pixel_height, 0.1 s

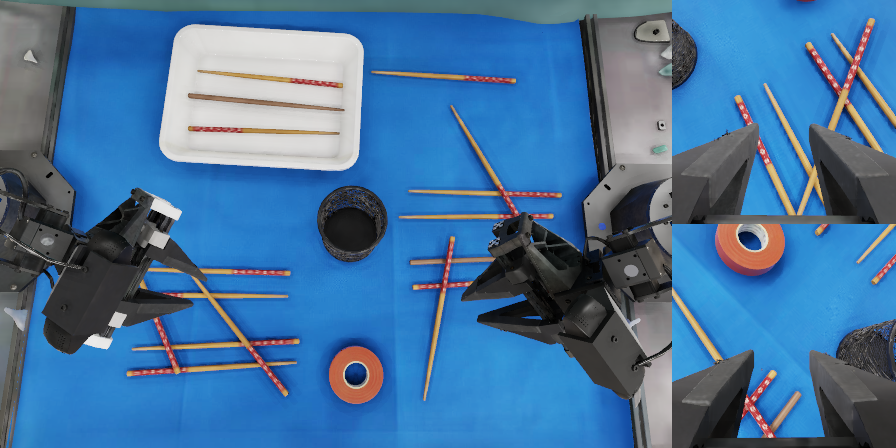R 167 497 16, -65 73 -23, -64 -36 68, 29. L -153 499 34, 64 73 -22, -46 14 -88, 26. Camera 665, 2 98 21, 100 -2 0

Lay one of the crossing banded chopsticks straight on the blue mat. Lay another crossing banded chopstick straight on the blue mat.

R468320145511489486501 L200303144509508514499
